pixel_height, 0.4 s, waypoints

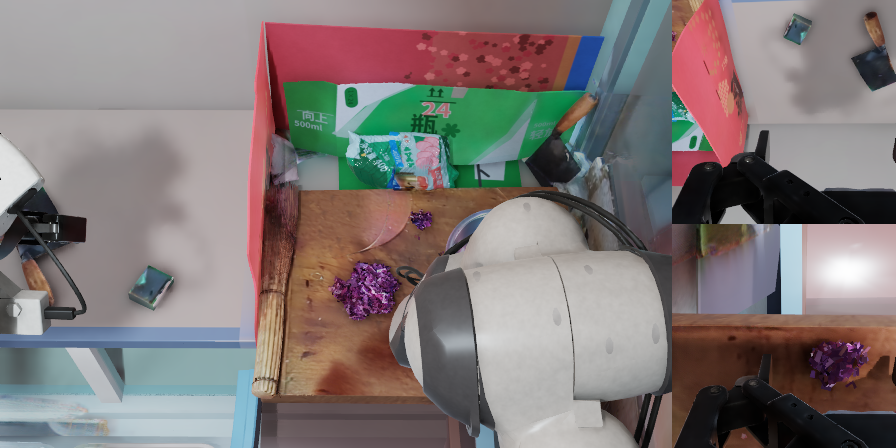R 225 1182 487, 1 100 -1, -100 1 2, 87. L -337 777 498, 5 86 50, -100 2 5, 88. Camera 1227, 0 84 55, 100 0 0

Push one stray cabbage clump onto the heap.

R483379047500500500460
